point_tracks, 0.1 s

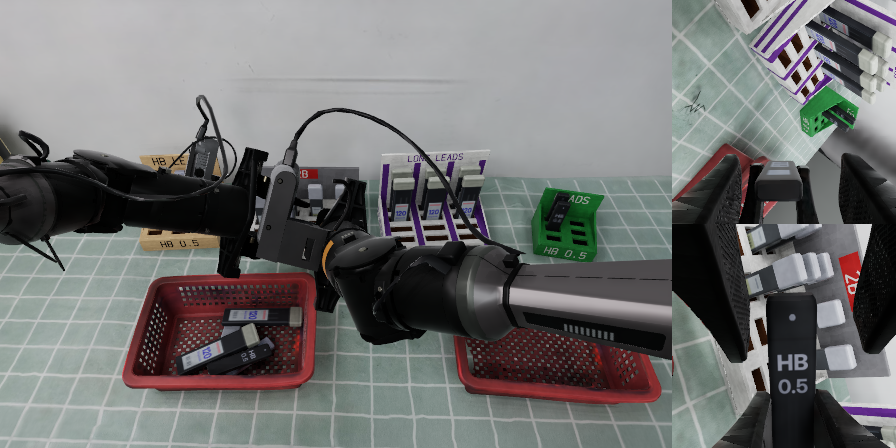R -11 12 553, -19 -15 97, 25 -96 -10, 17. L -52 -3 550, 75 13 65, 25 -96 -9, 39. Camera 553, -2 -68 -73
0: (348.1, 255.3, 0.437)
1: (323.4, 248.2, 0.555)
2: (330.7, 219.3, 0.551)
10: (199.9, 206.1, 0.471)
11: (298.7, 197.8, 0.547)
12: (287.1, 245.0, 0.552)

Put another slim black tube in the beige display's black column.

0: (348.5, 255.2, 0.437)
1: (325.4, 241.6, 0.554)
2: (329.3, 225.9, 0.552)
10: (201.8, 209.2, 0.472)
11: (296.5, 217.3, 0.549)
12: (292.6, 233.2, 0.550)
